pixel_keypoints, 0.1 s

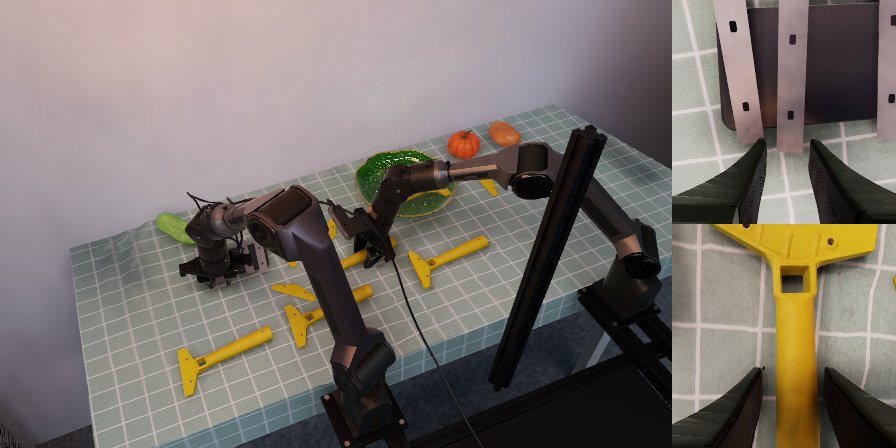R 62 70 1338, -25 69 68, -46 -70 54, 40. L -248 121 1282, -6 54 84, 98 -14 17, 28. Camera 1016, 0 -70 -71

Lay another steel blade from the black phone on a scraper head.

R545487497536561495521527498 L380546502395586501377590503
